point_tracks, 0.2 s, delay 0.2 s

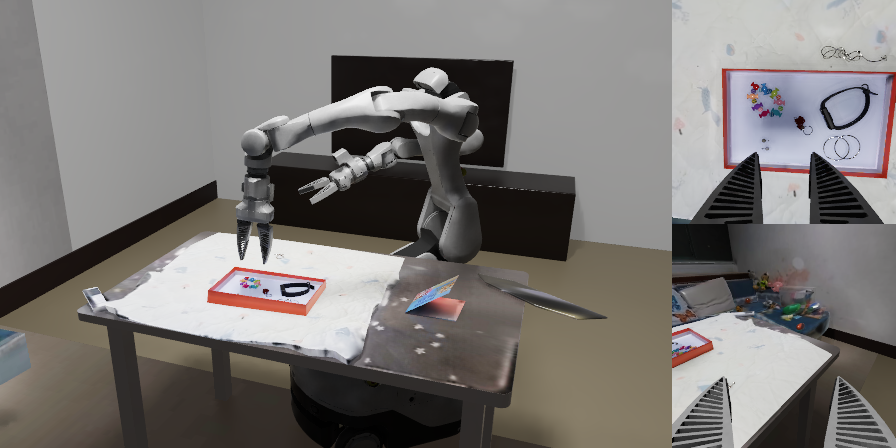R -105 -102 2181, -86 47 -20, -37 -31 88, 119. L -234 94 1719, -9 95 31, 97 15 -20, 59. Camera 808, 0 -94 -34
0: (335.5, 180.7, 2.205)
1: (313.4, 201.0, 2.120)
2: (300.8, 190.8, 2.242)
10: (255.6, 216.9, 1.682)
11: (266.9, 259.2, 1.711)
12: (240.8, 254.6, 1.728)

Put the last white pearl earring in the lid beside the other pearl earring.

10: (255.7, 216.3, 1.684)
11: (267.3, 258.5, 1.714)
12: (240.9, 253.8, 1.731)
